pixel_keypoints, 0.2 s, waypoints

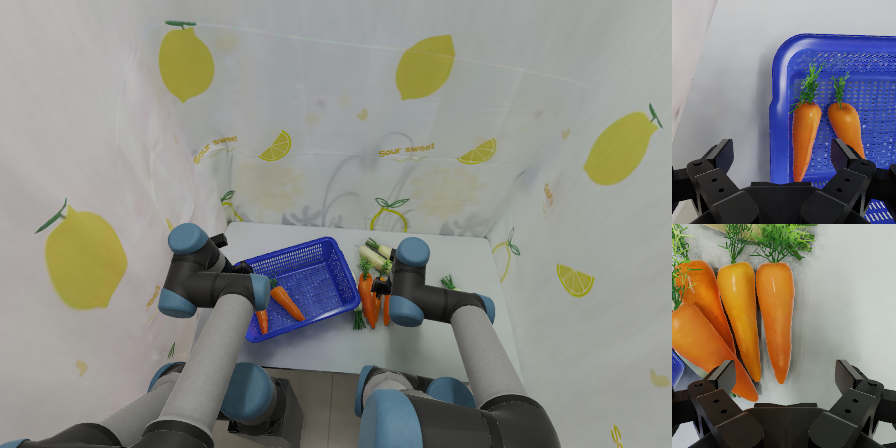R 174 227 1060, -2 57 82, 96 23 -13, 85. L -294 180 1017, 11 52 85, 93 -35 9, 85. Camera 1089, 2 -57 -82

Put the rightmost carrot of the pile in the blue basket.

R562595506538614504572626506 L382568500
